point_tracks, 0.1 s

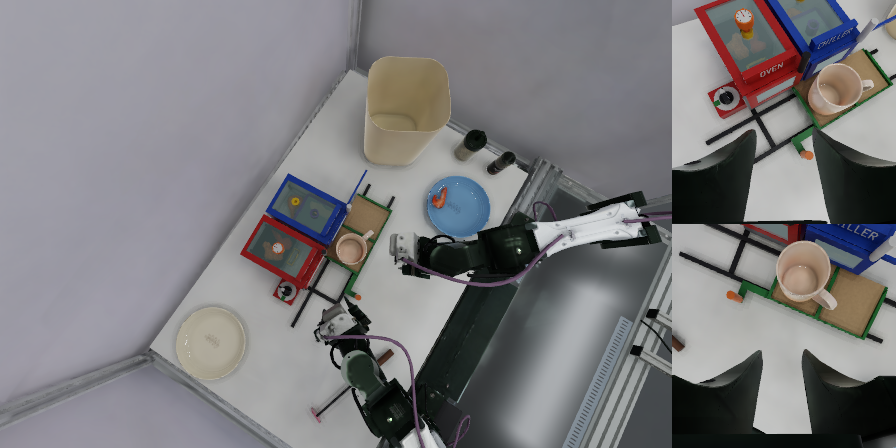R 158 84 745, -72 9 69, 8 -97 21, 36. L -2 192 727, -44 -69 58, 84 -54 0, 53. Camera 986, 0 -18 -98
0: (450.4, 258.4, 0.662)
1: (401.4, 271.1, 0.739)
2: (402.2, 247.6, 0.751)
10: (360.0, 353.8, 0.658)
11: (348.5, 297.8, 0.727)
12: (322.1, 314.5, 0.727)

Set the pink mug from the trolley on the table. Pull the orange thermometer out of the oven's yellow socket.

0: (434.2, 257.0, 0.673)
1: (388.7, 271.8, 0.750)
2: (388.0, 248.8, 0.762)
10: (345.9, 343.5, 0.671)
11: (335.8, 287.8, 0.731)
12: (309.0, 303.2, 0.729)
